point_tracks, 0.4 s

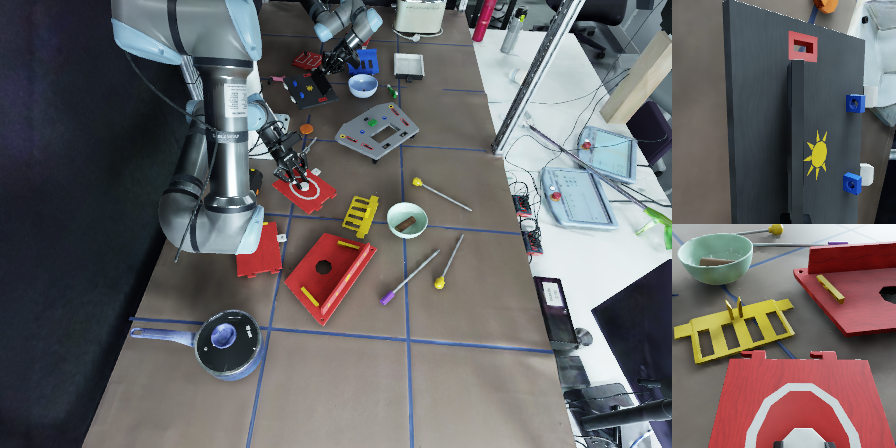R -117 -140 1243, 50 80 34, -67 60 -43, 30. L -61 -663 1587, -70 52 49, -65 -19 -74, 8. Camera 1024, 1 -57 -82
0: (283.4, 153.6, 1.202)
1: (307.5, 179.5, 1.254)
2: (297.1, 187.6, 1.233)
10: (341.4, 53.5, 1.529)
11: (320.0, 72.4, 1.577)
12: (324.4, 75.5, 1.597)

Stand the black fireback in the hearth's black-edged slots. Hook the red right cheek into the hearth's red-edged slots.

0: (283.3, 153.2, 1.202)
1: (304.4, 181.5, 1.247)
2: (300.3, 184.7, 1.238)
10: (341.2, 50.9, 1.517)
11: (320.9, 71.0, 1.570)
12: (324.1, 73.3, 1.585)
